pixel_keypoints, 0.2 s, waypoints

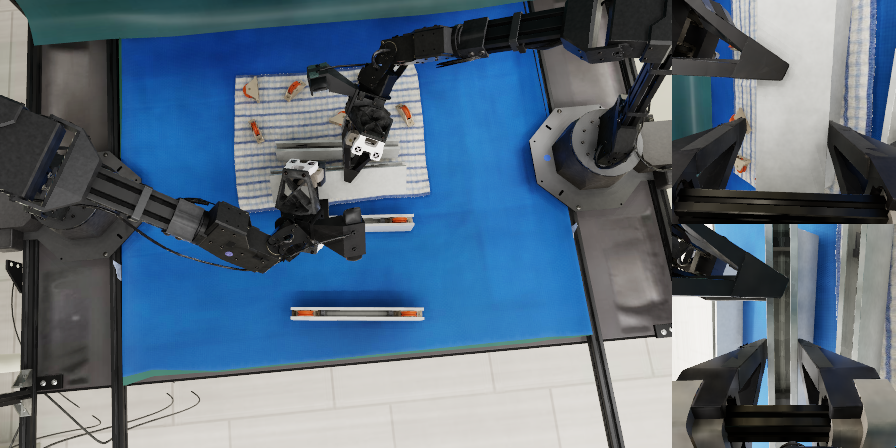R 21 -92 881, -35 80 49, -5 -53 84, 21. L -23 -67 878, 35 -54 77, 6 83 55, 59. Camera 959, -1 -21 -98

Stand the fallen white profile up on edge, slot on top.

R542327495516427507515419486 L446509482479480485475418485
